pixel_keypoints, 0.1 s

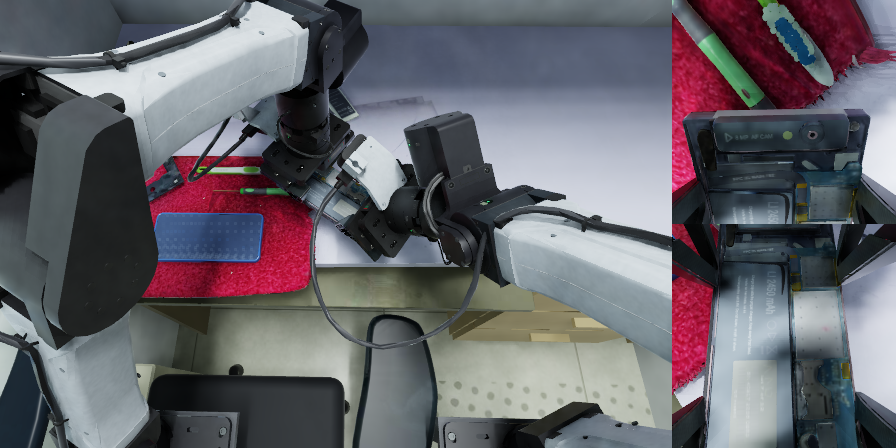R 31 -22 555, -55 -6 83, 59 -74 34, 70. L -35 -67 573, 1 42 91, 59 -73 34, 70. Camera 569, -1 -41 -91

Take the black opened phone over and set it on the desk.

R585481500505508504538447497 L469350500492402498458461503
